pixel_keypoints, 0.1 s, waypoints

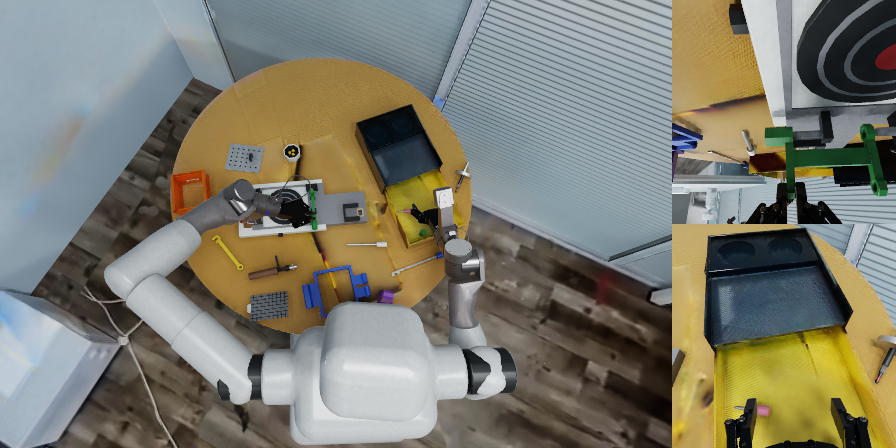R 277 -56 1208, -13 -56 82, 98 -17 4, 70. L -73 -23 1194, 70 16 69, -8 -95 30, 8. Camera 1227, 0 -31 -95

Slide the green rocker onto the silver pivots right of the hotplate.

L445474502476480501476489503
